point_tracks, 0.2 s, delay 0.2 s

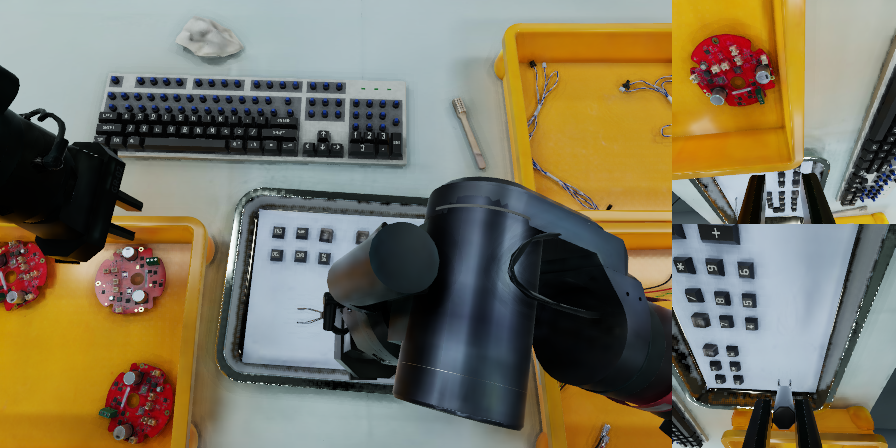R 18 97 473, -23 24 94, -3 97 -25, 14. L -239 -4 501, 26 30 92, 10 -96 28, 22. Camera 604, -1 -29 -96
0: (391.3, 307.3, 0.360)
1: (353.1, 298.3, 0.477)
2: (352.7, 329.9, 0.469)
10: (33.1, 179.7, 0.391)
11: (131.6, 203.0, 0.507)
12: (123.0, 238.1, 0.495)

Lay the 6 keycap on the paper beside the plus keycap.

0: (379.7, 320.4, 0.389)
1: (344.6, 316.8, 0.504)
2: (343.1, 334.6, 0.498)
10: (0.2, 174.0, 0.388)
11: (106.1, 199.4, 0.504)
12: (97.4, 233.9, 0.492)
